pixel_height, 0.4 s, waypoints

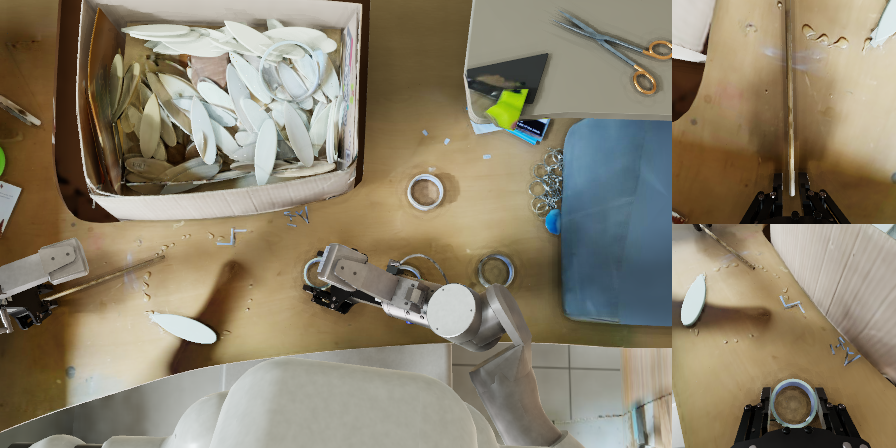R -24 1081 141, -71 64 28, 37 0 93, 45. L -421 1094 108, 19 98 8, 35 0 -94, 16. Camera 1105, 0 98 19, 100 0 0

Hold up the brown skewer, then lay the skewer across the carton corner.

R337256065482514521483 L047298008499500500484
